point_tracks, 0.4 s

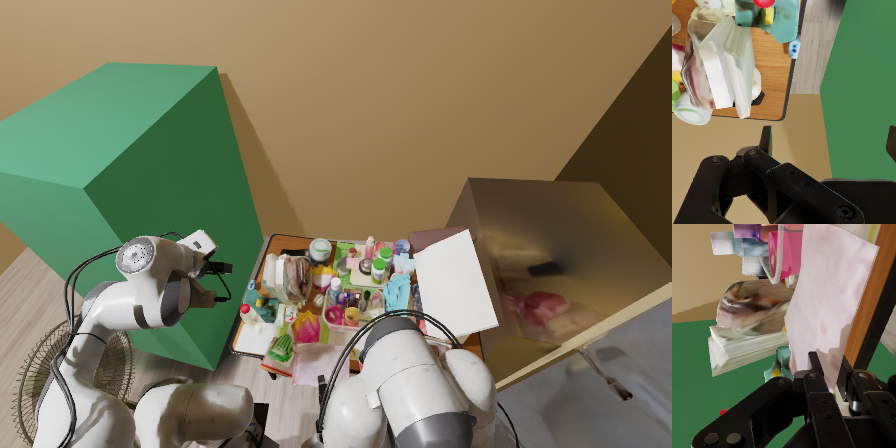R -47 506 931, -20 -52 83, 2 84 54, 16. L -366 136 858, 0 23 97, -100 -3 0, 88. Camera 1123, 2 -66 -75
0: (328.4, 421.5, 0.832)
1: (321.3, 377.9, 0.921)
2: (321.8, 384.0, 0.940)
10: (193.6, 266.1, 0.741)
11: (194.7, 269.4, 0.858)
12: (230.9, 270.4, 0.858)

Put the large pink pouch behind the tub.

0: (324.9, 394.8, 0.771)
1: (321.9, 355.4, 0.876)
2: (322.2, 360.1, 0.884)
